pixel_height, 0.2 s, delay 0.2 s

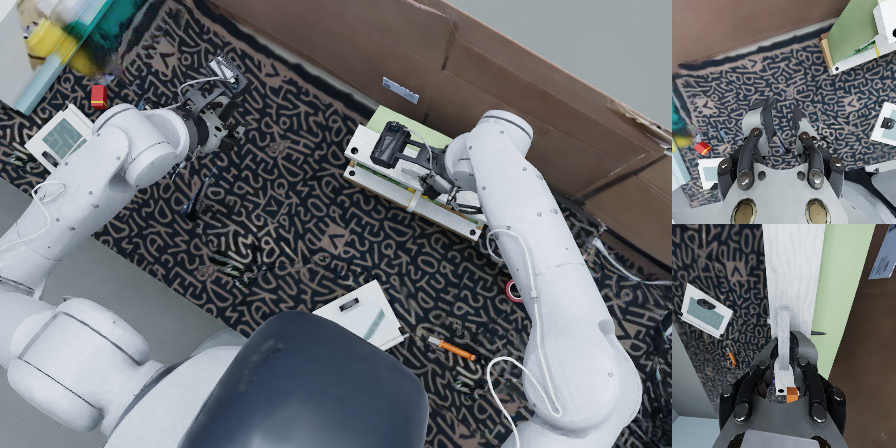R 154 1063 262, -24 97 11, 45 0 90, 13. L -168 1054 357, 45 79 42, 68 0 -74, 21. Camera 1272, 0 99 17, 100 0 0

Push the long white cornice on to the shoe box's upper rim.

R428175209500500500487 L238121218500500500501
